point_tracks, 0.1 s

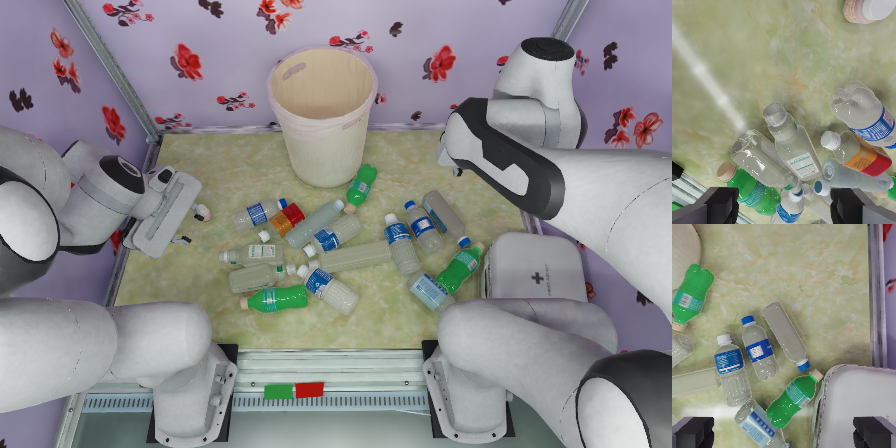R 294 -108 762, 2 47 88, 100 0 -2, 78. L -336 10 878, 56 50 66, 37 -87 33, 50. Camera 938, -2 -48 -87
0: (502.8, 130.0, 0.656)
1: (456.4, 170.8, 0.763)
2: (504.9, 170.9, 0.761)
10: (146.5, 200.6, 0.798)
11: (199.8, 215.3, 0.889)
12: (184.8, 241.5, 0.866)

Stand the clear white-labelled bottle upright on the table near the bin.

0: (502.8, 130.0, 0.656)
1: (456.3, 170.8, 0.763)
2: (505.0, 170.9, 0.761)
10: (148.8, 217.6, 0.831)
11: (201.4, 224.7, 0.923)
12: (193.1, 251.3, 0.893)
